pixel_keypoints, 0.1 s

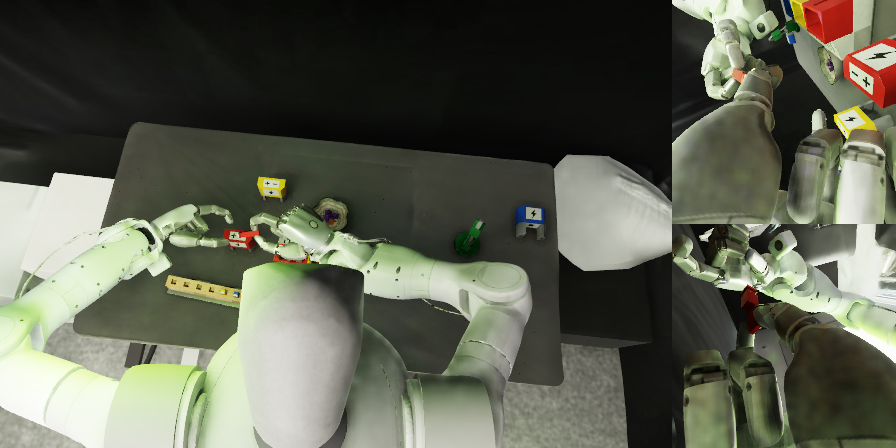R -176 21 1049, -94 7 34, 15 97 21, 9, tips -46 -82 194, -44 -98 193, -29 -73 101, -9 -77 96, 10 -85 87. L -257 21 1116, 88 33 33, 1 -72 70, 54, tips -51 65 198, -50 129 198, -23 80 98, -2 81 92, 15 86 84. Camera 1199, 1 -35 -94

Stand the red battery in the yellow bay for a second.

R470509500418507501421521499t500500500i500500500 L341479487390489507385532513t500501500i500499500
